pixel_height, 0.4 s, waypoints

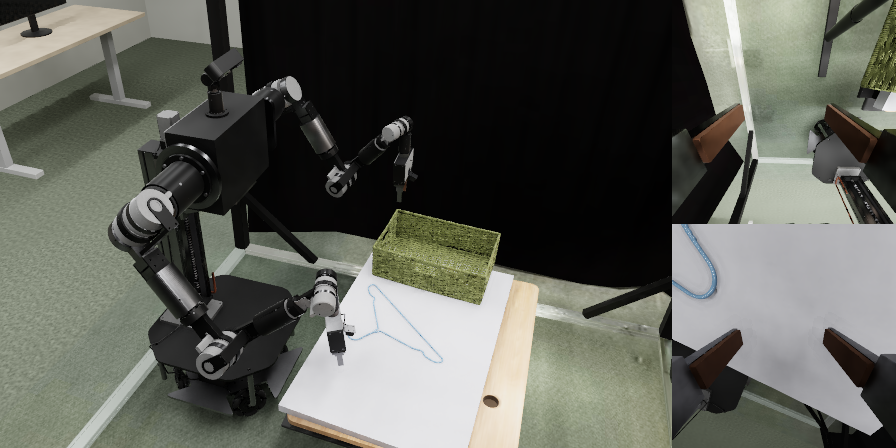R 8 1260 1198, 11 99 9, 10 8 -99, 74. L 254 1194 1953, 2 100 1, -32 1 -95, 74. Base. Camera 1326, 0 56 83, 100 0 0

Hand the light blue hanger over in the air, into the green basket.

R361334051492463508500 L402193132 B500500501
